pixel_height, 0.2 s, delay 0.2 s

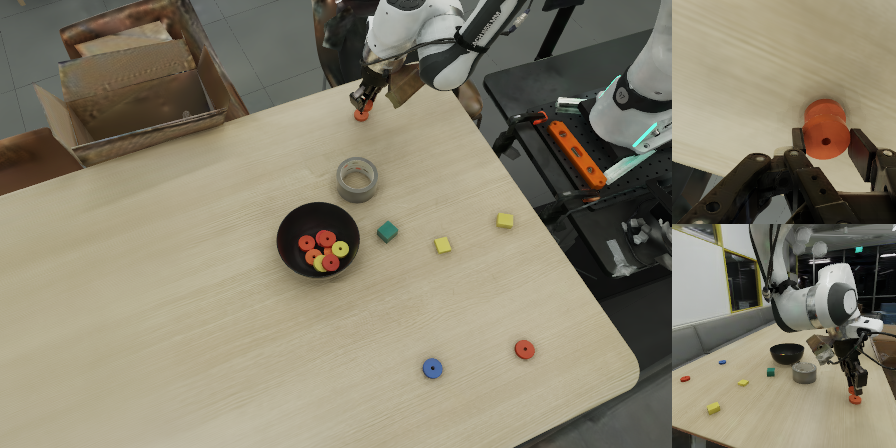R 65 905 796, -15 98 15, -68 1 -73, 35. Camera 958, -1 89 46, 100 1 0

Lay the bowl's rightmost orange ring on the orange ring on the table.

R362107033499500502465
